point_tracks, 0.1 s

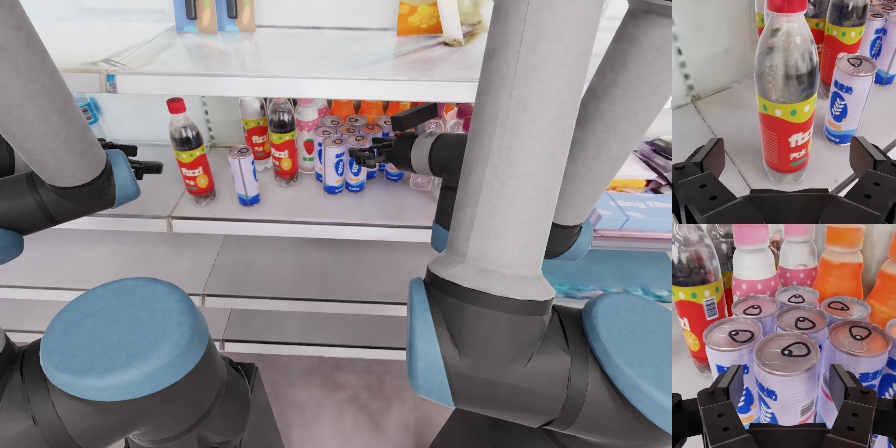R 64 -162 726, -60 -24 76, 77 -43 47, 60. L -356 -121 641, 55 -12 82, 78 43 -46, 85. Camera 501, 1 -73 -69
0: (409.3, 151.9, 0.635)
1: (351.9, 153.9, 0.708)
2: (379.5, 141.7, 0.745)
10: (68.5, 156.4, 0.542)
11: (160.6, 169.2, 0.617)
12: (131.3, 149.7, 0.665)

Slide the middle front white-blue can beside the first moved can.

0: (404.5, 150.7, 0.643)
1: (355.6, 150.6, 0.726)
2: (369.2, 144.6, 0.745)
10: (68.5, 156.3, 0.541)
11: (160.7, 169.2, 0.617)
12: (131.2, 149.7, 0.664)
